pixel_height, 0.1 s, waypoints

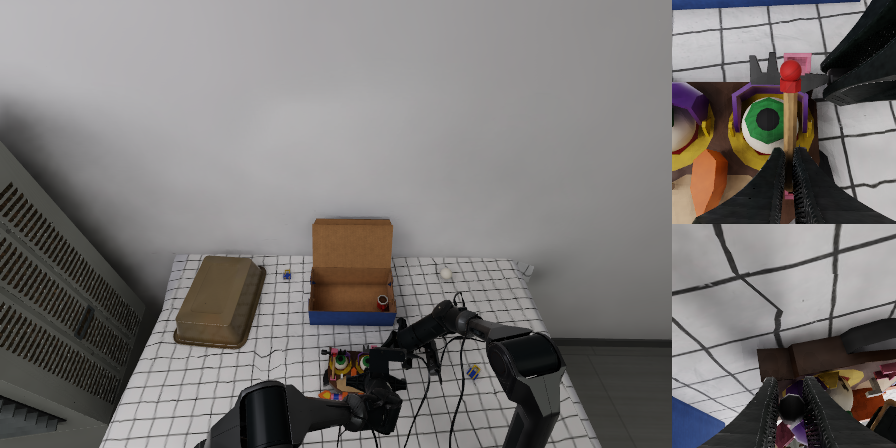R 143 891 345, -63 77 -10, -7 -18 -98, 13. L 101 871 286, 2 81 59, 100 1 -6, 5. Camera 936, 0 73 69, 100 0 0

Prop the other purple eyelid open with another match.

R386352045500499500495 L375373058501502499495
